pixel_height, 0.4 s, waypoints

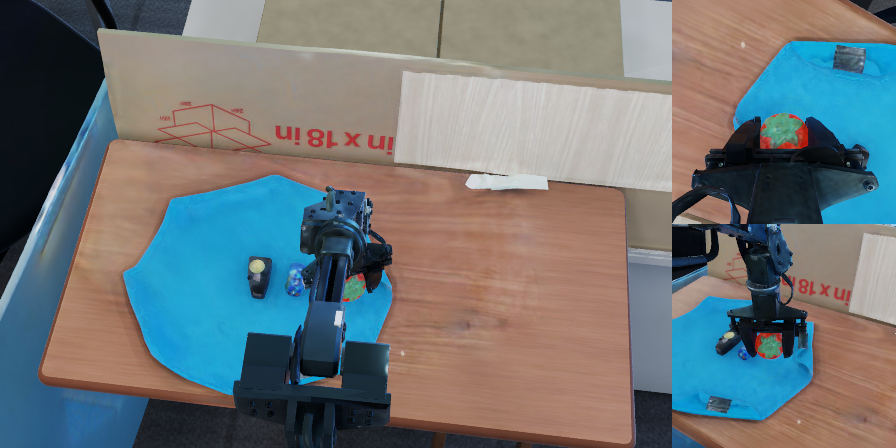R 13 898 470, 1 100 1, -95 1 -31, 36. Camera 965, 0 85 52, 100 0 0

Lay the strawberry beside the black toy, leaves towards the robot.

R230258066502543501490
